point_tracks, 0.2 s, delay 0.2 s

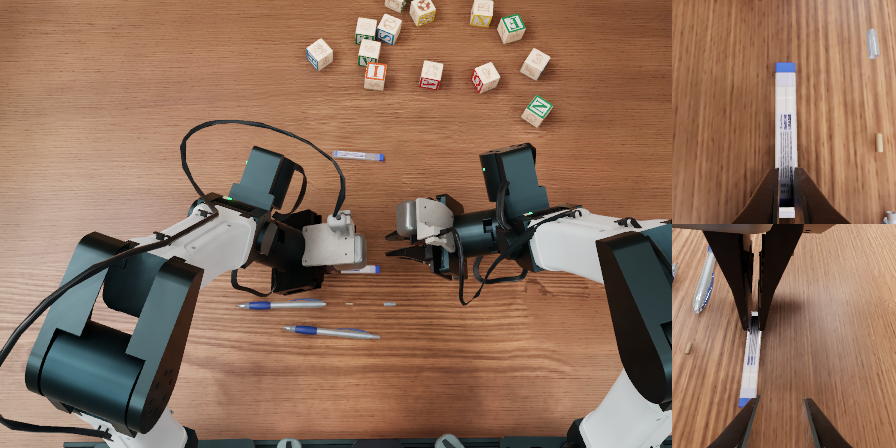R 80 30 888, -85 15 50, 0 -96 28, 22. L -5 59 910, 60 28 75, 0 94 -35, 10. Camera 898, 0 -32 -95
0: (481.2, 233.5, 0.828)
1: (395.9, 261.2, 0.882)
2: (395.0, 231.1, 0.894)
10: (274.1, 244.4, 0.820)
11: (332.1, 277.1, 0.905)
12: (332.1, 256.4, 0.916)

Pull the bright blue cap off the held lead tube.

0: (470.9, 245.4, 0.844)
1: (389.1, 274.7, 0.899)
2: (388.4, 245.1, 0.913)
10: (274.6, 242.2, 0.820)
11: (331.4, 272.6, 0.907)
12: (331.3, 253.6, 0.916)
